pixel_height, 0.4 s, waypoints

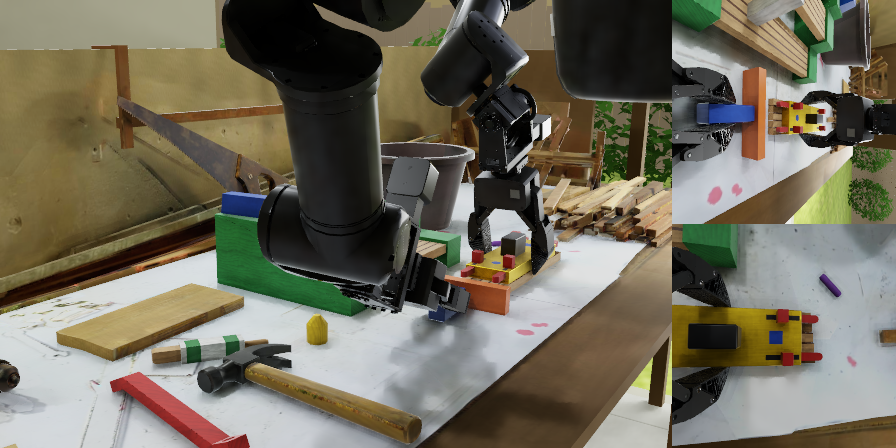R 273 341 1122, 15 97 21, 81 0 -58, 70. L 146 334 944, 47 47 75, 85 2 -53, 24. Camera 351, 0 23 97, 100 0 0

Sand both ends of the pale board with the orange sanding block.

R512268009500500500484 L449303016500501499488
